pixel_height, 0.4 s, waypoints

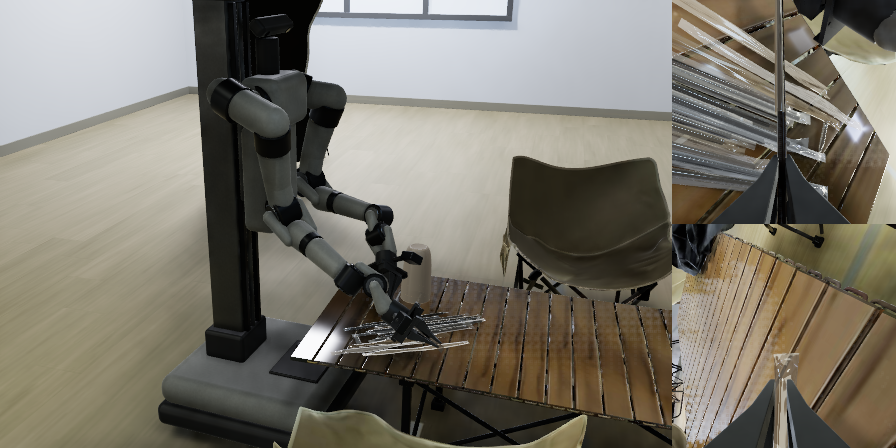R 229 817 1447, 82 47 -34, -56 79 -25, 7. L 129 806 1642, -3 58 -81, -71 -58 -39, 4. Base. Camera 875, 0 34 94, 100 0 0

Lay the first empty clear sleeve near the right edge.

R436342064497501500493 L385300068501501501496
